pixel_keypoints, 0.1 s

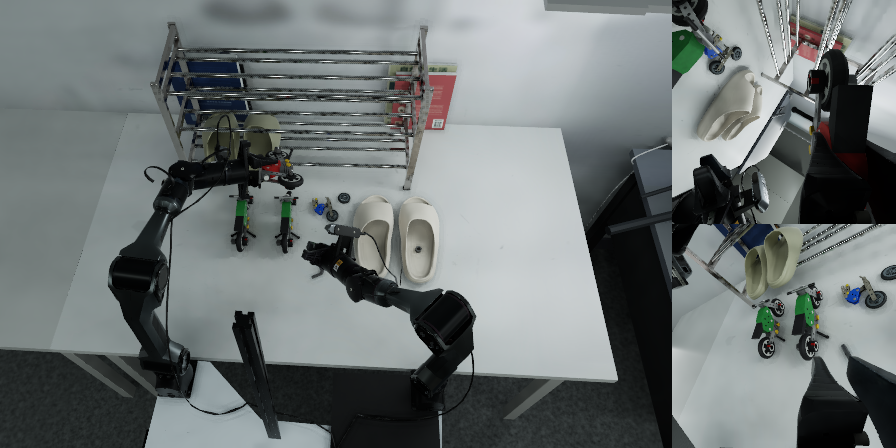R -49 56 1373, -48 -34 81, 82 14 55, 26. L -154 -138 1322, 85 -18 50, 10 -87 -49, 23. Camera 1351, -1 -51 -86

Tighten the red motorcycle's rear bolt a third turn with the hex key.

R503583514476553518489551512 L389422500436407507437418491
